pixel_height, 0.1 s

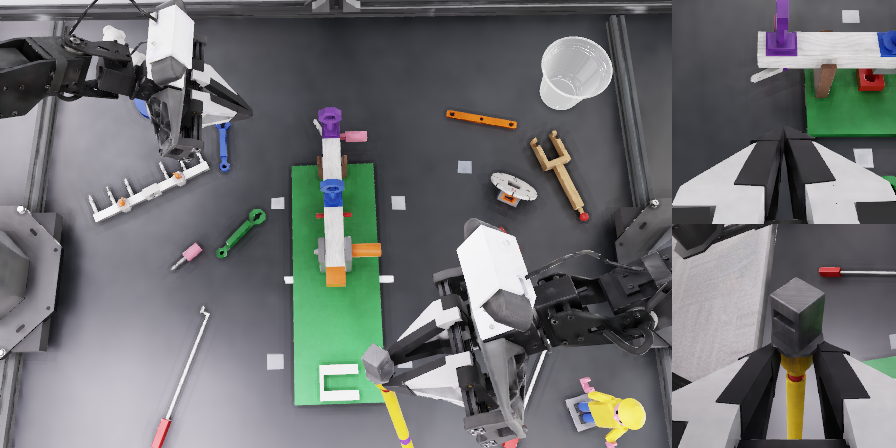R 47 557 26, -89 39 -25, -7 43 90, 17. L -128 676 347, 82 58 2, 4 -1 -100, 0. Camera 800, -1 96 29, 100 1 0

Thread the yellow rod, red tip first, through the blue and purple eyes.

R396373243500500500483 L241113124500500500500
